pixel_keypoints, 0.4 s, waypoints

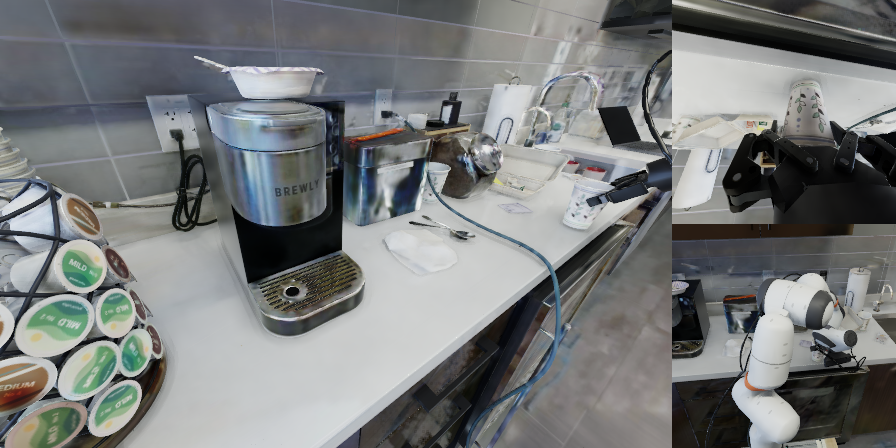R 678 -69 712, -51 32 80, -73 33 -60, 88. Camera 370, 1 -87 -50

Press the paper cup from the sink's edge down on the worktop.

R818431505756453508749470503
